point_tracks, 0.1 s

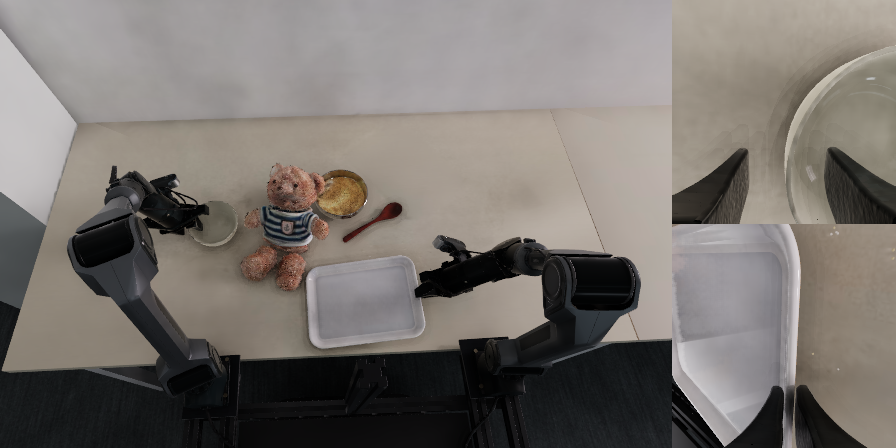R 194 153 925, -65 41 64, 76 24 61, 6. L -358 8 1007, 21 35 91, 97 -22 -13, 40. Camera 945, 1 -46 -89
0: (467.4, 274.1, 0.848)
1: (418.5, 290.9, 0.917)
2: (425.6, 292.4, 0.933)
10: (161.1, 208.8, 0.897)
11: (201.6, 224.7, 1.003)
12: (179.0, 230.1, 1.011)

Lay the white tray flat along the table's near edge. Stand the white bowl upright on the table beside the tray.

0: (465.5, 275.9, 0.861)
1: (421.3, 293.5, 0.939)
2: (427.4, 294.3, 0.950)
10: (161.0, 208.7, 0.897)
11: (201.9, 224.6, 1.003)
12: (178.6, 230.2, 1.011)
